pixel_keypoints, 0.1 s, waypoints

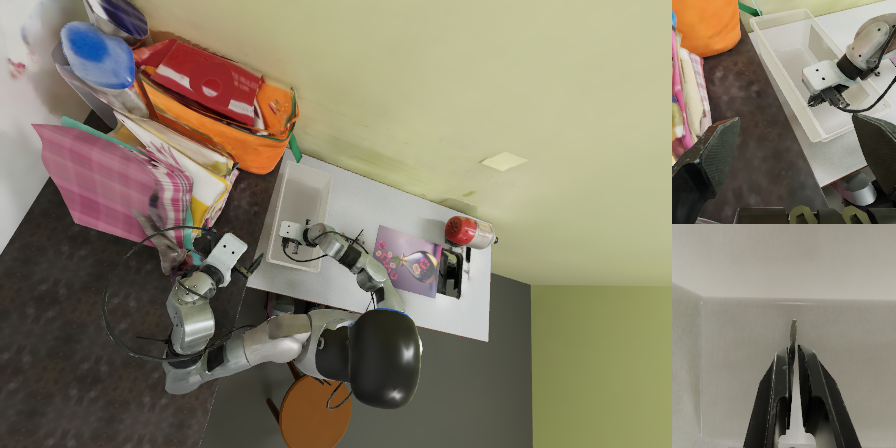R -160 46 828, -73 10 68, 13 -95 28, 5. L -216 50 585, 27 -46 84, 79 61 8, 82. Camera 864, 31 -22 -93

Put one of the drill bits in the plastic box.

R476518503453525507453518503 L374580500
